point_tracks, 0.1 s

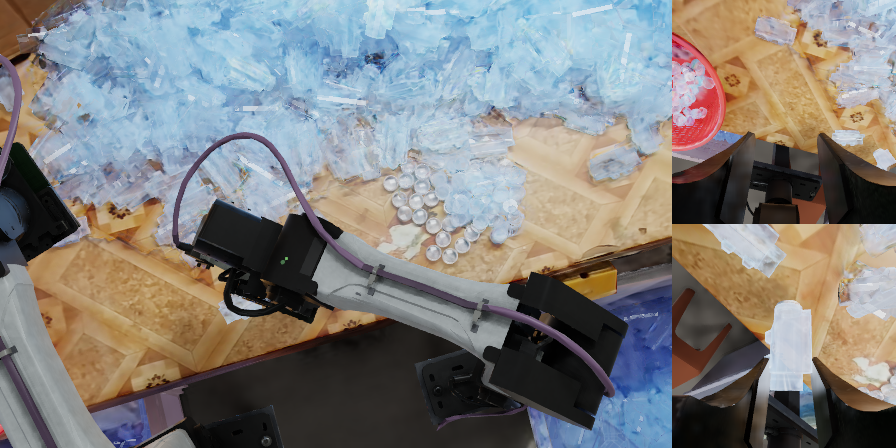R -38 80 980, -17 15 97, 34 -92 21, 32. L -315 10 840, -21 -14 97, 84 -54 10, 51. Camera 1058, 0 -18 -98
0: (319.8, 280.6, 0.863)
1: (297.4, 309.1, 0.975)
2: (312.2, 269.2, 0.986)
10: (15.2, 253.5, 0.724)
11: (65.1, 215.8, 0.844)
12: (6.1, 251.9, 0.837)

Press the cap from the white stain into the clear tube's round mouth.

0: (296.4, 295.9, 0.860)
1: (248.6, 310.4, 0.961)
2: (260.1, 277.6, 0.970)
10: (15.1, 253.5, 0.724)
11: (65.0, 215.7, 0.844)
12: (6.1, 251.8, 0.837)
